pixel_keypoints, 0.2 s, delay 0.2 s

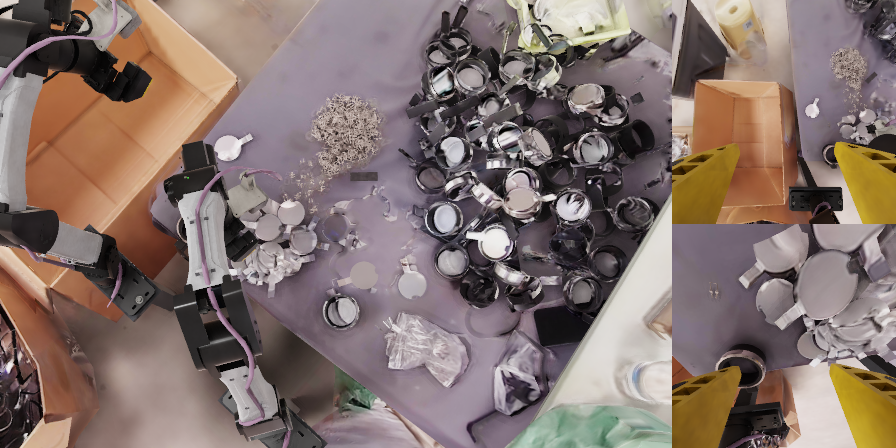R -214 14 1198, 1 30 96, 69 69 -22, 90. L -355 -266 1019, 32 -13 94, 77 62 -17, 94. Camera 1240, 0 -25 -97

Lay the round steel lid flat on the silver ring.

R412495483403494483441546488 L235246500312291500262230500
